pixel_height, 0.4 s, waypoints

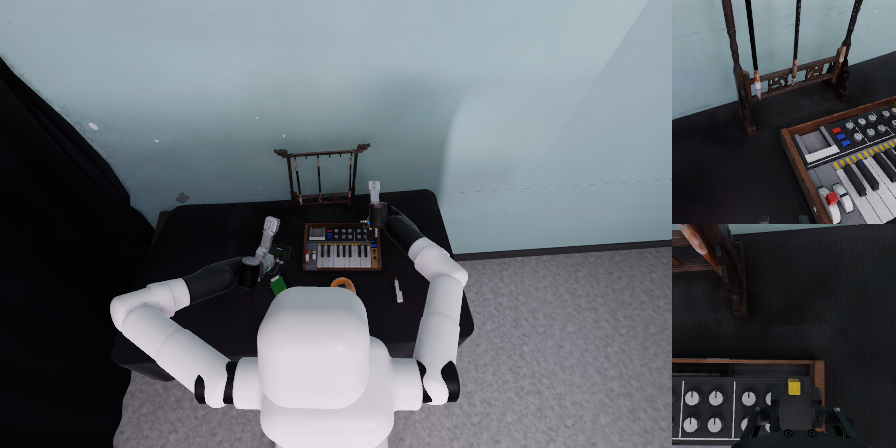R 130 1173 800, 0 88 47, 100 0 0, 29. L -204 1123 662, 27 64 72, 94 0 -35, 30. Camera 1257, -1 82 57, 100 1 0

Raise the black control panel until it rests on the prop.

R371226062500500500494 L284249134500500500501
